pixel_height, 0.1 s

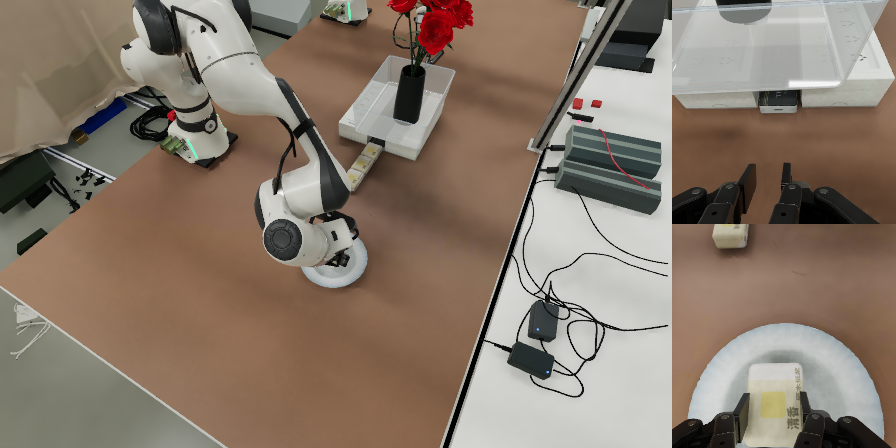R -32 818 493, 22 86 46, 88 3 -47, 46. L 304 799 1298, -31 76 -57, -88 -1 47, 27. Camera 872, -2 81 58, 100 2 0

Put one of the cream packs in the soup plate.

R333258039498499499501 L419070073500500500501
